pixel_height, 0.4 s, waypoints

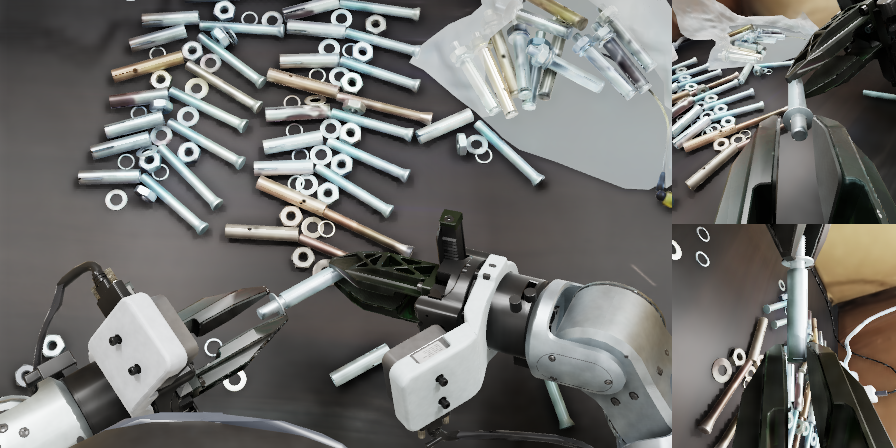R 8 669 184, -88 35 33, -13 -83 54, 10. L -46 659 155, 82 21 53, 55 0 -84, 16. Camera 759, 0 95 31, 100 0 0

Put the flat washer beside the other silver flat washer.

R349273090500500500490 L254317103508502505493
